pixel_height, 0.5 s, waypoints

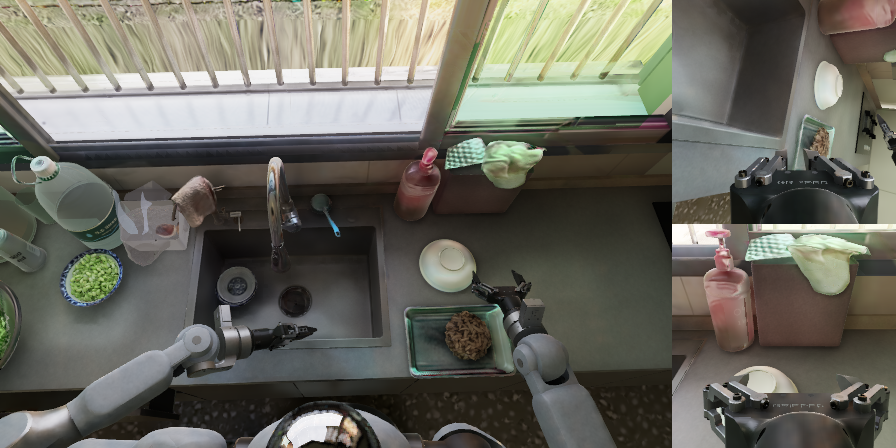R 410 1084 402, -3 52 85, 100 1 2, 101. L -67 1119 250, 80 54 25, 50 -84 20, 20. Camera 1270, 0 90 45, 100 0 0

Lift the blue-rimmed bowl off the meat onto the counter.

R496271193500500499501 L311331151500500500501
